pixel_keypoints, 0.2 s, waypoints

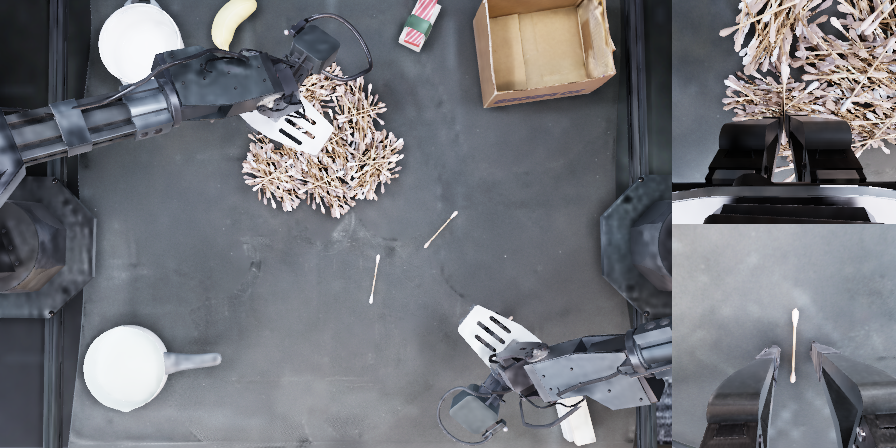R 234 163 837, 1 3 100, -78 -63 3, 22. L -82 -128 814, 0 6 100, 83 56 -3, 0. Camera 858, -1 -5 -100

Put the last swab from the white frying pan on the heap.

R686690500671680500650656500 L432332499447369499438359499
